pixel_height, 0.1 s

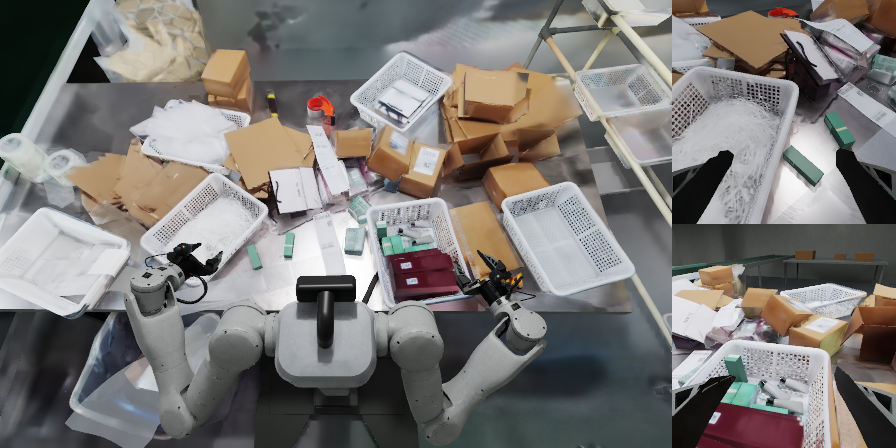R 375 1035 415, -33 28 90, 94 1 34, 82. L -420 1050 458, 29 62 73, 93 0 -36, 82. Camera 1326, -2 89 46, 100 2 0

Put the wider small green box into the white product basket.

L219241252495497502500
